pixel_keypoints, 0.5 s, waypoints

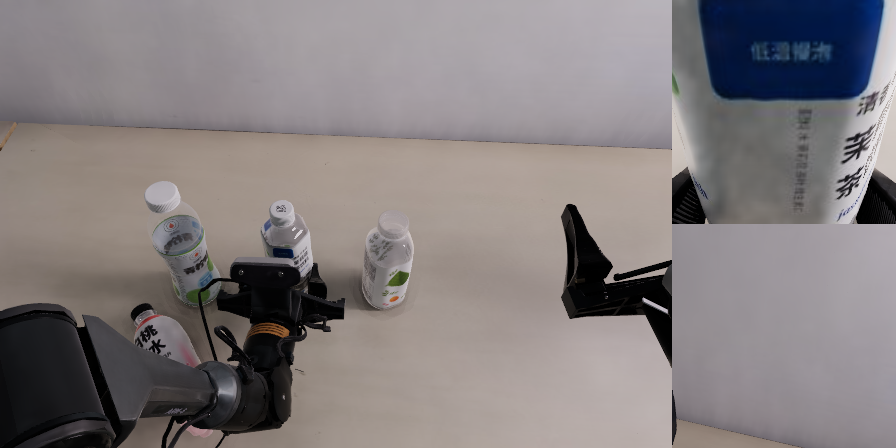R 253 -11 421, -12 -83 55, 98 -17 -5, 99. L -64 66 705, 9 -53 85, 100 6 -6, 62. Camera 677, 0 -62 -79

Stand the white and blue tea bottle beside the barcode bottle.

R867685498726500499865460500 L439658497497573497414564499
